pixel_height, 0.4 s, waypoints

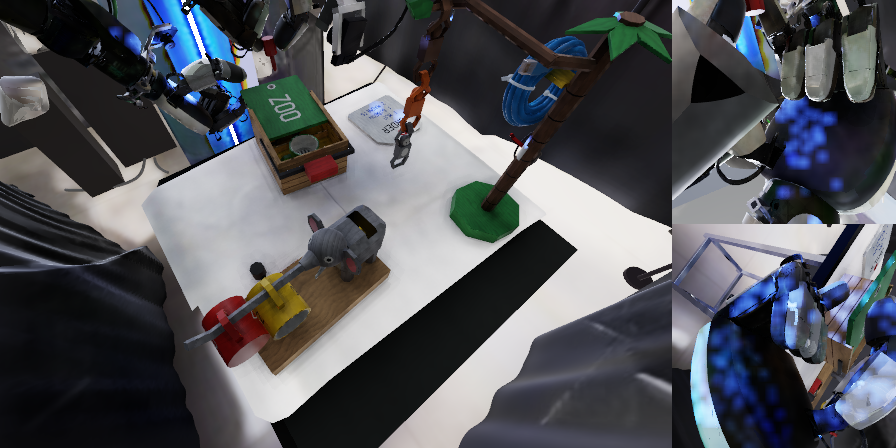R -159 337 493, 98 -11 19, -9 -99 -6, 22, tips 15 96 77, 16 47 81, 15 73 13, 34 72 4, 50 73 -9. L -85 218 415, -6 76 65, -98 6 -17, 13, tips 36 -94 65, 34 -53 67, 19 -73 9, 32 -72 -5, 47 -70 -19. Camera 402, 2 85 52, 100 -2 0

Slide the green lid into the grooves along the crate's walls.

R259079069491517523478t502489497i500511496l500500500 L269042184499500500487t500500500i500500500
